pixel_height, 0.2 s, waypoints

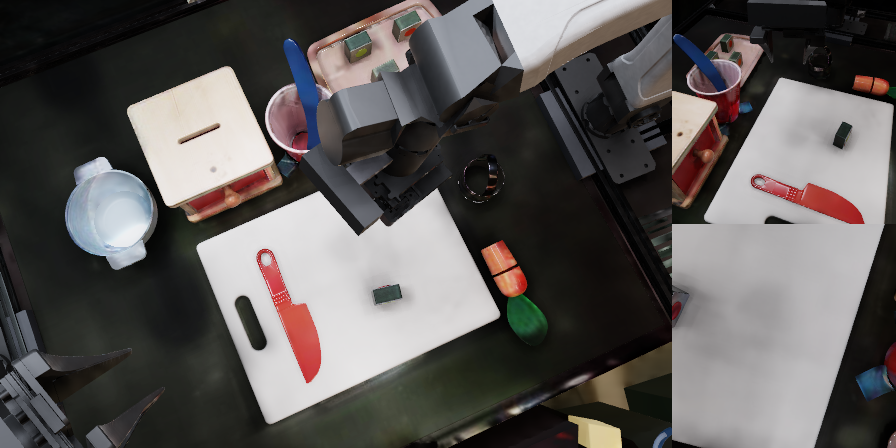R 79 609 190, -19 97 -15, -64 -1 76, 58. L -184 489 -50, 63 49 60, 69 -1 -72, 45. Camera 735, 0 98 19, 100 0 0

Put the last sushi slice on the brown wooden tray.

R384257114499386502499 L136378245499499500501
